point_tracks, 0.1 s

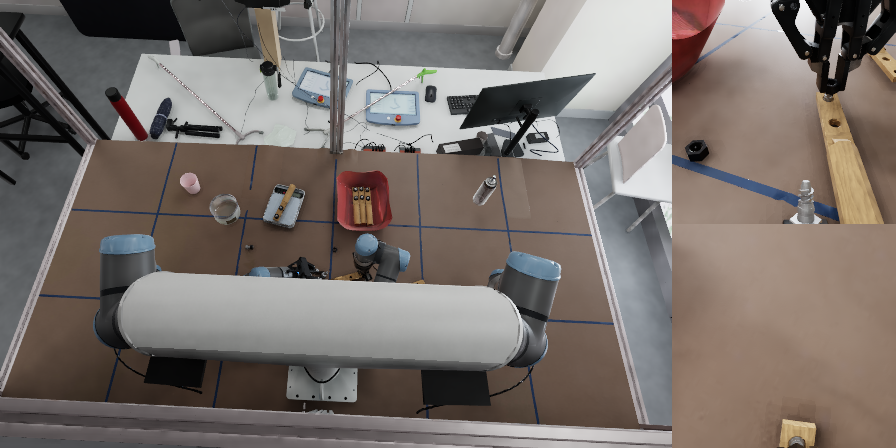R 104 200 1632, -2 43 90, 41 83 -38, 19. L -61 218 1650, 75 7 66, 28 87 -40, 21. Camera 1609, 2 -42 -91
0: (363.1, 262.2, 1.523)
1: (358.9, 267.8, 1.639)
2: (362.9, 276.0, 1.624)
10: (298.6, 276.1, 1.571)
11: (322.9, 279.9, 1.642)
12: (320.3, 271.0, 1.659)

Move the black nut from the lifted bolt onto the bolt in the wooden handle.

0: (363.9, 263.2, 1.531)
1: (360.8, 270.6, 1.643)
2: (362.3, 275.0, 1.635)
10: (298.6, 276.2, 1.571)
11: (322.2, 277.7, 1.646)
12: (321.0, 273.3, 1.654)
